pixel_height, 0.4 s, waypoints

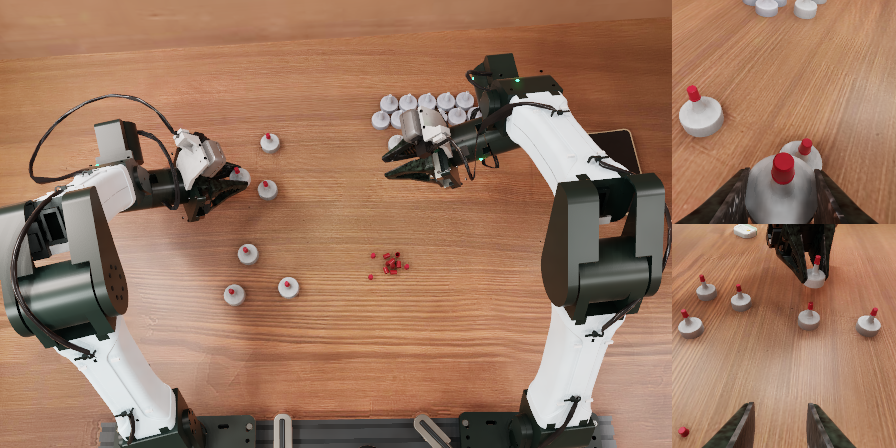R 63 782 358, -90 41 -11, -12 1 99, 27. L -182 851 370, 83 46 32, 40 -9 -91, 32. Camera 911, -2 95 32, 100 3 0

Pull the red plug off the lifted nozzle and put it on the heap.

R392166130500500500499 L337180098507529501488
